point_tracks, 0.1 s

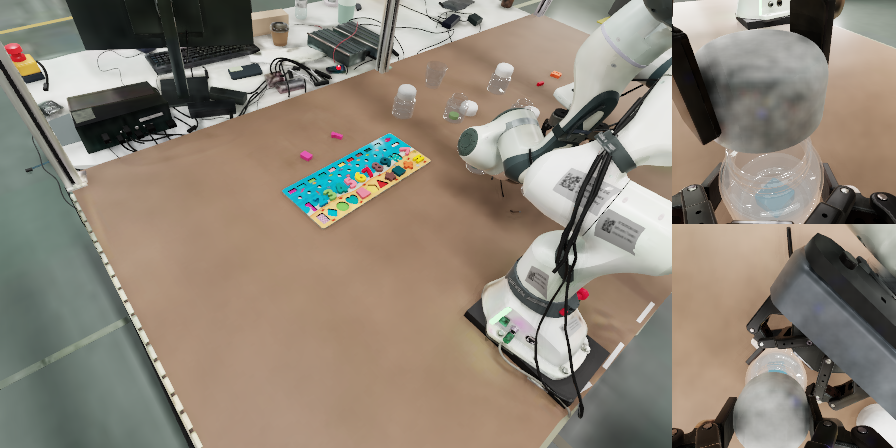R 595 -176 1070, -7 65 75, -84 -45 31, 61. L 593 -117 1141, 80 23 55, 21 75 -63, 77. Camera 775, 8 -65 -75
0: (578.0, 122.1, 0.980)
1: (569.6, 165.6, 1.058)
2: (539.5, 153.6, 1.083)
10: (517.7, 170.9, 1.075)
11: (549.5, 195.3, 1.111)
12: (531.5, 172.6, 1.171)

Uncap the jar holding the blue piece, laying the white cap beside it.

0: (578.1, 121.3, 0.979)
1: (562.1, 161.9, 1.063)
2: (546.7, 155.8, 1.076)
10: (517.4, 171.5, 1.076)
11: (545.3, 191.1, 1.124)
12: (534.8, 177.8, 1.160)
